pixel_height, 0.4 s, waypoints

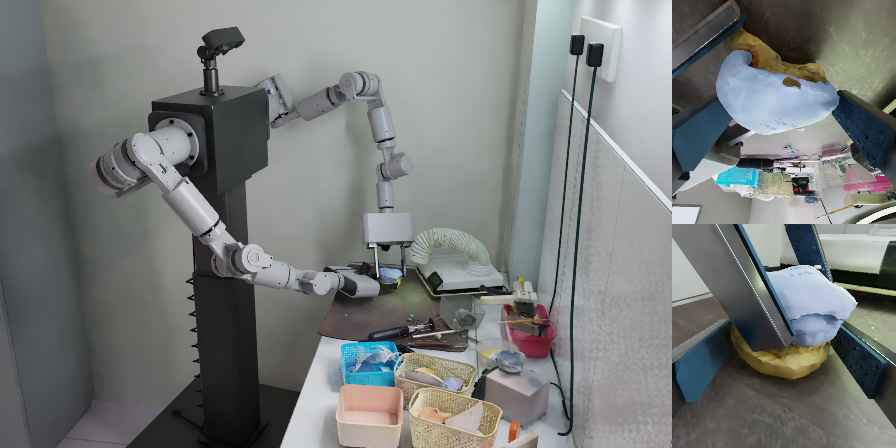R 147 864 1860, 77 27 58, 60 0 -80, 70. L 165 836 1860, 5 85 -52, 99 3 16, 72. Camera 884, 0 34 94, 100 0 0

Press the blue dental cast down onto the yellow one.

R385282021500500500496 L390273047500500500516
